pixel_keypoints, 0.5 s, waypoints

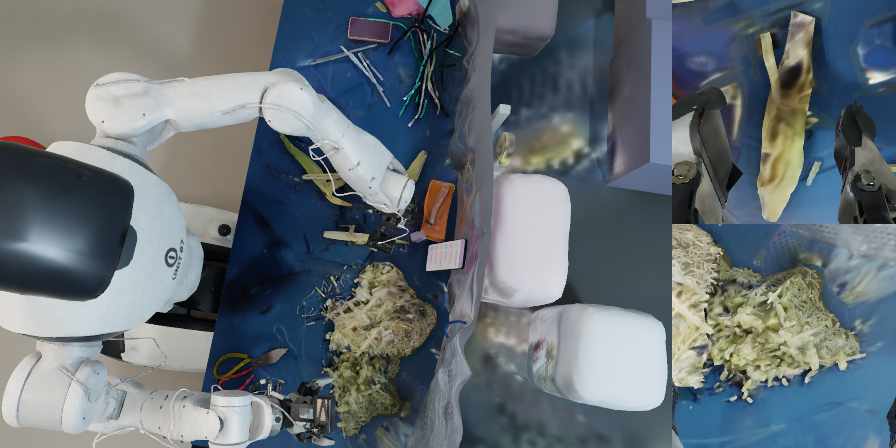R -4 409 1029, 82 13 55, -2 98 -21, 120. L 152 -27 1300, 12 23 96, -92 -34 20, 56. Camera 1315, 0 -22 -98

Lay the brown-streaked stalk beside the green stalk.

L552473528539483526566498525
